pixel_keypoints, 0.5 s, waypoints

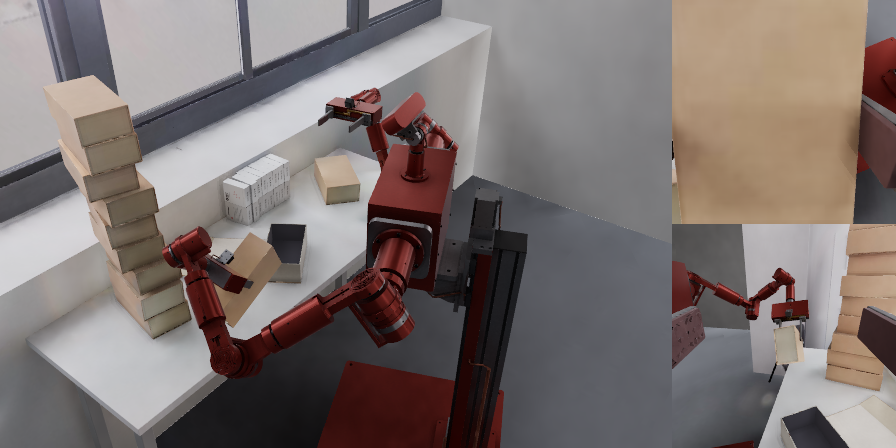R -1 -297 1990, -44 45 -78, -90 -25 36, 94. L -258 137 1722, 33 22 92, 80 45 -39, 76. Base. Head -12 41. Camera 1293, 0 -83 -56

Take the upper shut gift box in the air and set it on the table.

R516334500517358500483347500 L345597500370637497355622489
